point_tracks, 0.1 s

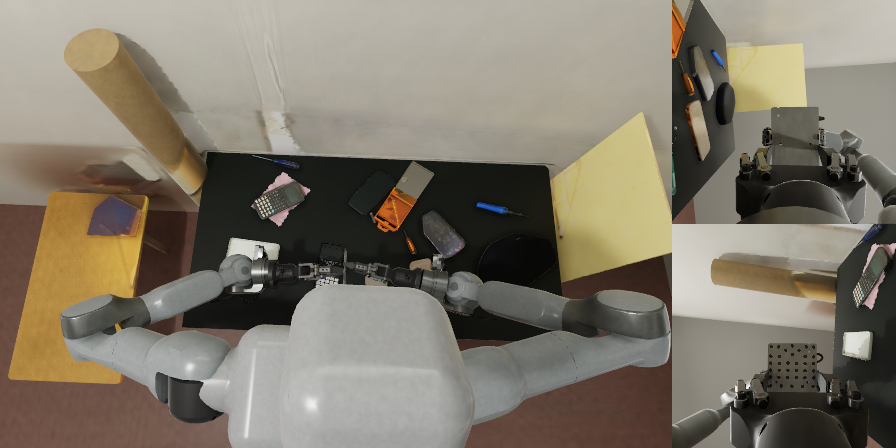R 31 111 1039, -97 -19 14, 10 22 97, 64. L 14 125 1037, 100 -5 -9, -9 -22 -97, 65. Camera 1274, 1 -29 -96
0: (392.7, 275.6, 1.022)
1: (346.6, 264.1, 0.998)
2: (348.8, 267.7, 1.080)
10: (296.4, 272.8, 1.047)
11: (339.8, 269.5, 0.996)
12: (342.4, 272.7, 1.078)

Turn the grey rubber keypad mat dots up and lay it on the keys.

0: (392.7, 275.6, 1.021)
1: (346.6, 264.3, 1.001)
2: (348.8, 267.6, 1.077)
10: (296.4, 272.8, 1.048)
11: (339.9, 269.6, 1.000)
12: (342.4, 272.6, 1.075)
